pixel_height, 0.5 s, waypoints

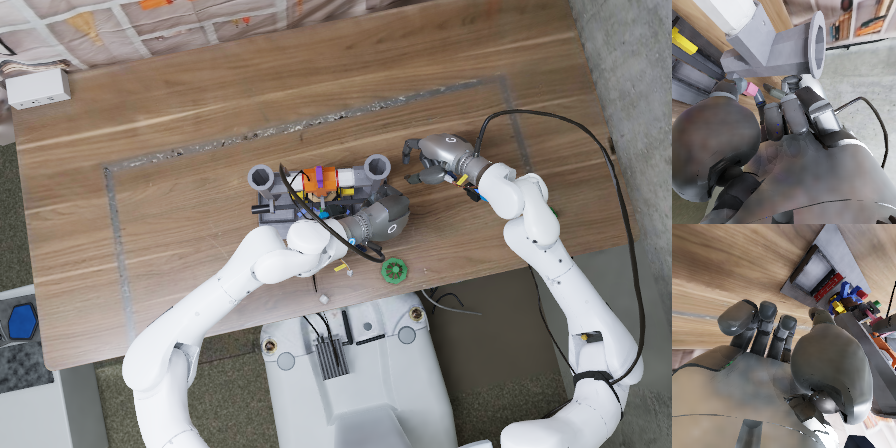R 158 1218 324, -45 88 -19, 2 -20 -98, 28, tips -49 -140 239, -46 -177 238, -11 -127 172, 11 -127 167, 23 -134 139. L 93 1170 252, -8 60 80, 99 -7 15, 12, tips -67 153 217, -68 175 219, -32 148 127, -13 151 125, 2 166 111. Camera 1384, 0 99 16, 100 0 0

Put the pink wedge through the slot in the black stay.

R408169167500500500502t500500500i500500500 L380198203499500500488i500500500r500500500
